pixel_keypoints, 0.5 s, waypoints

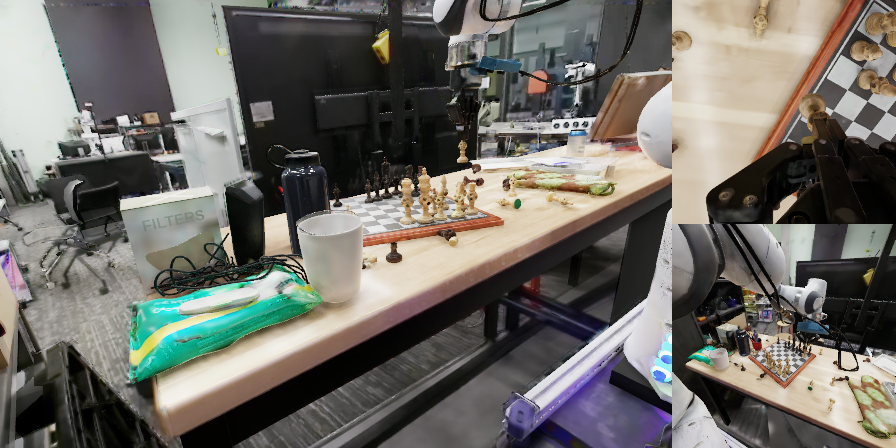R 334 -233 856, 8 95 29, -76 25 -60, 7. Camera 273, -9 -95 -31

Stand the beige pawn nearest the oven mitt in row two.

R620280399620360404617362407
